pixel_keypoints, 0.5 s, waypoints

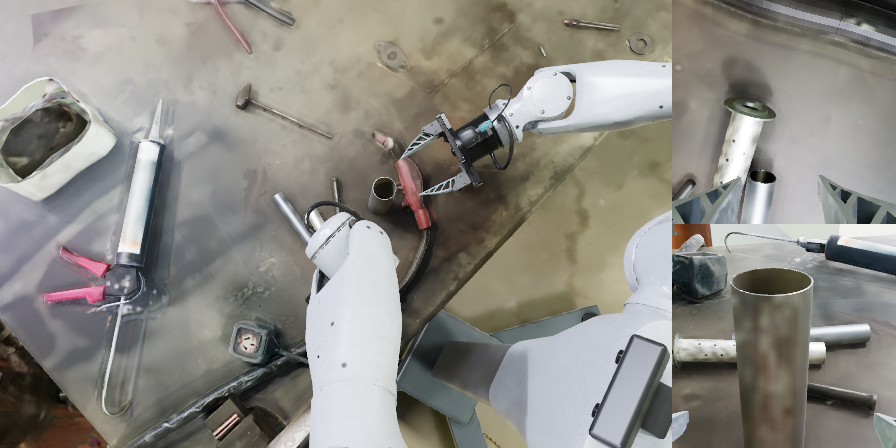R 142 -89 988, -86 46 23, -43 -89 17, 71. L 2 86 929, -5 18 98, -68 71 -16, 30. Camera 1055, 0 -19 -98

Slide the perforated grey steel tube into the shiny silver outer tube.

R639377501590458502568396501 L510543518499571516522553512
